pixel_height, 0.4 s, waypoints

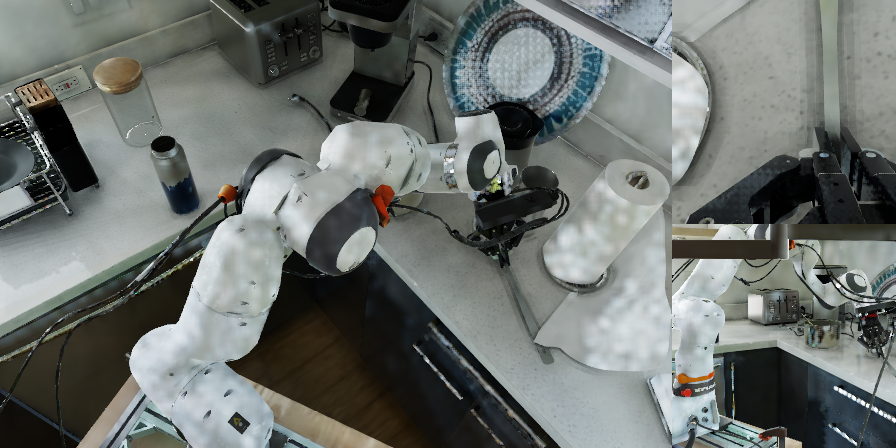R 371 944 610, 30 85 -44, -95 21 -24, 10. Camera 971, 0 80 60, 100 0 0

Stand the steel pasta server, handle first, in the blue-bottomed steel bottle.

R485251067500500501490
